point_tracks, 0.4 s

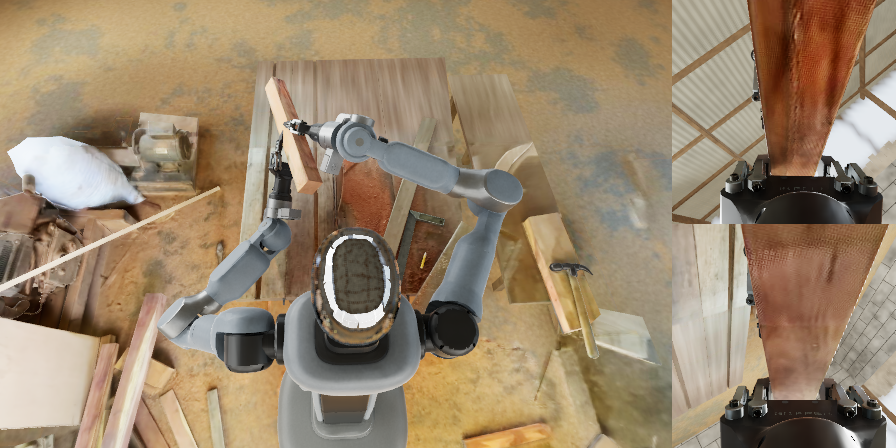R -126 -285 1064, -59 -33 74, -76 -9 -65, 48. L -137 -259 1073, 15 -99 -5, 75 8 65, 48. Camera 1205, 1 -48 -88
0: (315.5, 132.3, 0.975)
1: (302.3, 129.4, 1.086)
2: (283.0, 123.4, 1.042)
10: (283.7, 176.6, 1.079)
11: (298.9, 138.8, 1.095)
12: (279.7, 133.3, 1.051)

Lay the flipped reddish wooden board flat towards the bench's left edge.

0: (322.2, 138.3, 0.999)
1: (295.4, 131.7, 1.078)
2: (290.4, 128.0, 1.059)
10: (276.7, 176.1, 1.057)
11: (291.3, 139.5, 1.080)
12: (286.2, 135.9, 1.061)
